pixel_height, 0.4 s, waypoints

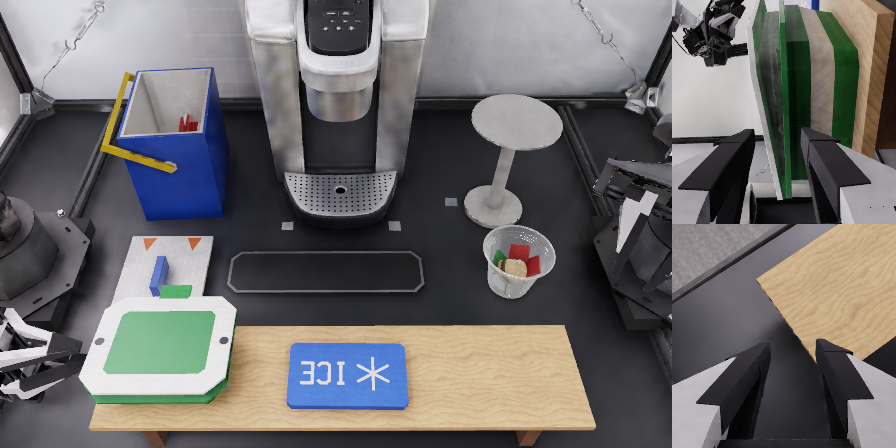R 294 453 347, -40 71 -57, -82 -1 57, 25. L -281 534 312, 100 0 0, 0 100 4, 25. Camera 668, -1 74 68, 100 1 0

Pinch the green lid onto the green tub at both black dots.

R636274215499501500501 L076346134499500498501
